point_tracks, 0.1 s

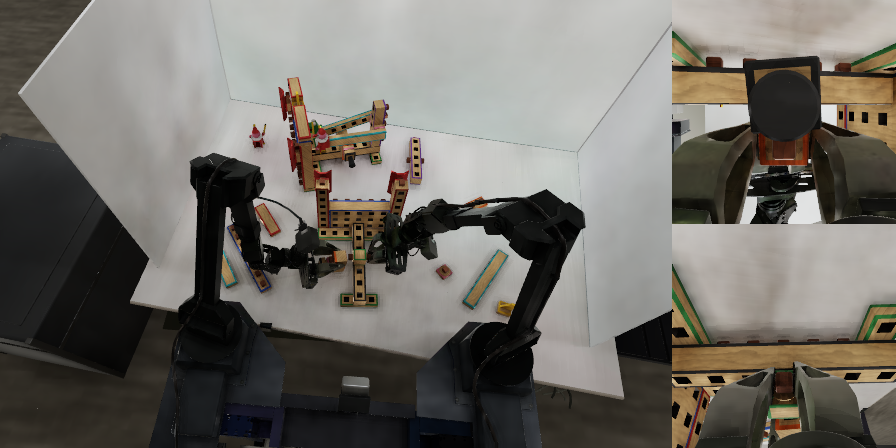R 90 85 1027, -50 43 75, -3 86 -52, 13. L 7 90 1019, 89 8 44, -17 -86 49, 31. Camera 996, 1 -50 -87
0: (400.3, 238.2, 0.938)
1: (371.1, 251.6, 1.036)
2: (371.3, 263.1, 1.019)
10: (294.3, 257.4, 0.966)
11: (337.0, 250.3, 1.031)
12: (340.5, 268.4, 1.006)

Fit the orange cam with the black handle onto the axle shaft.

0: (400.2, 238.5, 0.935)
1: (370.7, 254.1, 1.030)
2: (370.9, 261.2, 1.020)
10: (297.4, 257.8, 0.967)
11: (341.0, 256.7, 1.024)
12: (342.2, 263.8, 1.015)
